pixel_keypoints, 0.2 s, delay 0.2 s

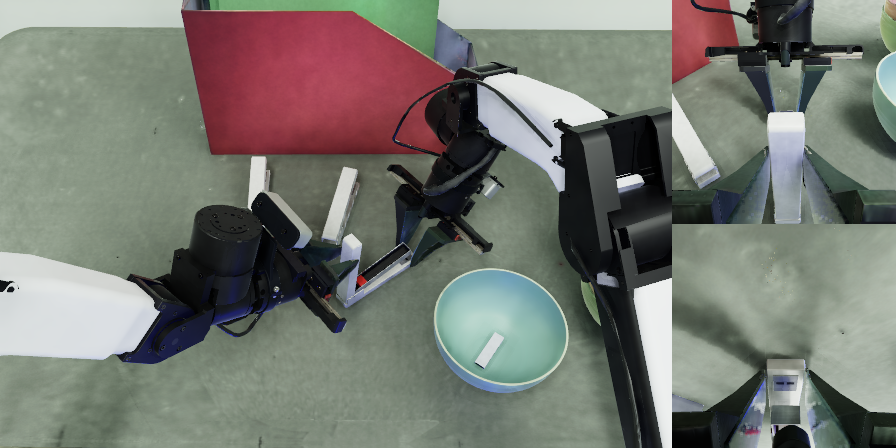R 95 38 832, -41 78 48, 60 62 -50, 22. L 9 41 732, 72 -16 67, 60 63 -50, 20. Camera 691, 0 -62 -78

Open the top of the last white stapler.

R618432500567535493577550507 L421591501515570501497540498
